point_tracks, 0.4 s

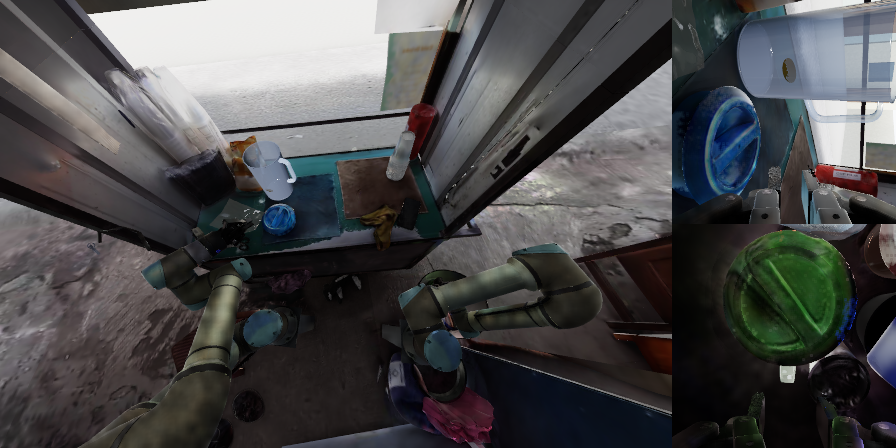R 612 412 1180, -11 35 93, 1 94 -35, 40. L -343 -5 736, 56 -52 64, 17 -69 -71, 17. Camera 1654, -5 -44 -89
0: (446.0, 289.1, 1.068)
1: (432.5, 284.7, 1.190)
2: (434.4, 294.8, 1.169)
10: (219.2, 240.4, 0.659)
11: (247.8, 219.3, 0.723)
12: (249.3, 225.8, 0.749)

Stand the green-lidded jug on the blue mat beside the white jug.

0: (438.2, 289.4, 1.132)
1: (426.1, 285.2, 1.255)
2: (427.8, 294.8, 1.233)
10: (219.1, 240.4, 0.659)
11: (247.7, 219.2, 0.723)
12: (249.3, 225.8, 0.749)
